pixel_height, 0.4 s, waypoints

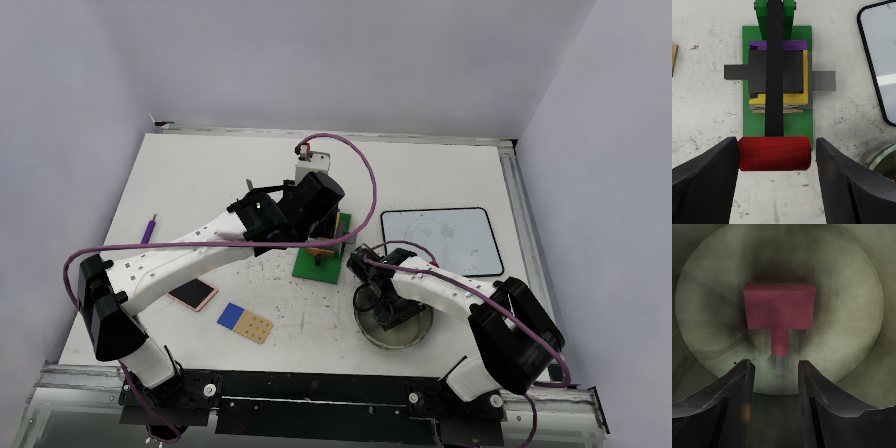R 122 905 320, 24 97 11, 41 1 -91, 28. L -39 700 463, 16 64 76, 98 -1 -19, 52. Camera 935, 1 84 54, 100 -1 0

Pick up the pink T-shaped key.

R384321014499501499501 L320174289520498497459
